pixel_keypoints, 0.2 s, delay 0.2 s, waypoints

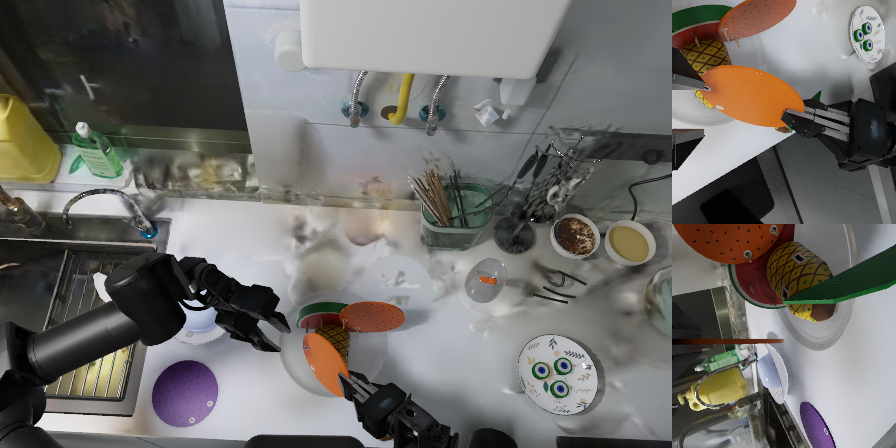R 20 293 1054, -67 -37 65, -74 40 -54, 4. L -109 208 1034, 56 59 58, -42 81 -42, 31. Camera 1252, 2 -45 -89

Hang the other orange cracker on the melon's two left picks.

R552767493508715495501725499 L398619500434689499448648501
